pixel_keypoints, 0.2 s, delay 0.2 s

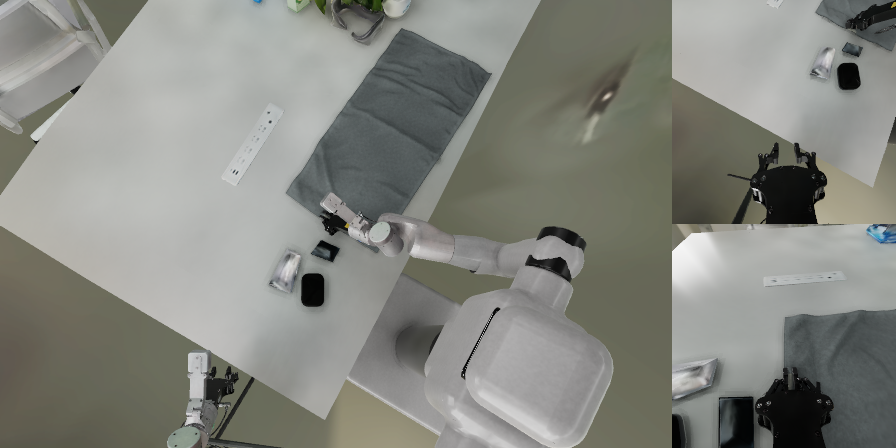R -31 -24 1271, -64 -26 73, 55 -81 20, 9. L -285 369 1055, -1 -28 96, 100 -2 0, 30. Camera 1246, 0 -24 -97

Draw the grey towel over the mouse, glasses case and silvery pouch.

R517501494488491495491483494 L372772500397722500374722500
